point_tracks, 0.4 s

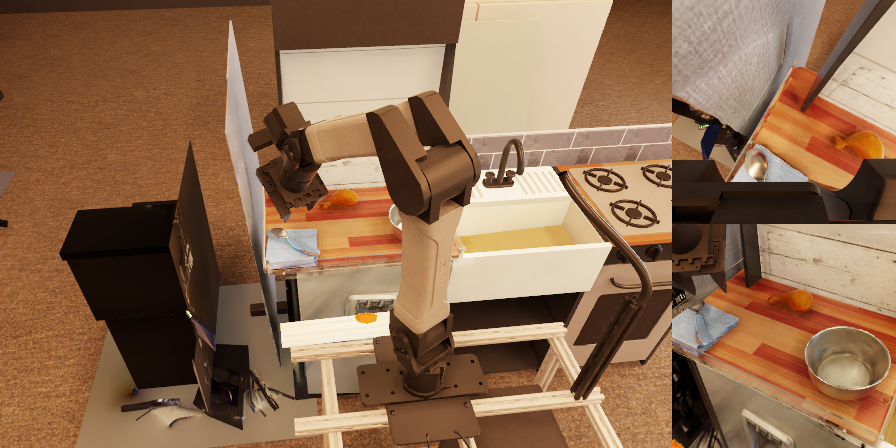R -77 -22 990, -26 26 93, 83 -44 35, 52. Camera 711, 0 -75 -66
0: (310.2, 193.5, 0.879)
1: (281.5, 220.7, 0.978)
2: (312.6, 205.1, 1.003)

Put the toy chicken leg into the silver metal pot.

0: (310.3, 197.6, 0.878)
1: (291.5, 210.8, 0.994)
2: (326.8, 204.4, 1.000)
